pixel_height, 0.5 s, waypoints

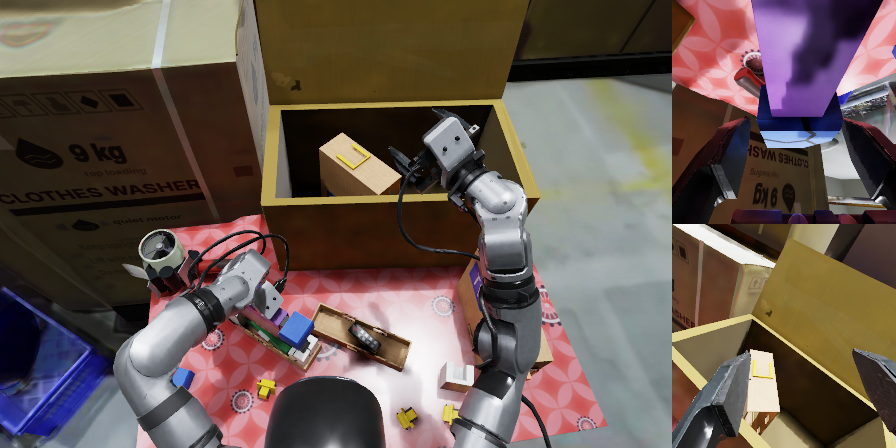R 119 442 456, -52 8 85, 75 -42 50, 80. L -211 732 343, -41 87 27, -54 0 -84, 70. Camera 899, 0 83 55, 100 0 0

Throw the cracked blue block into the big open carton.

R416133457500500500501 L229285162500500501442
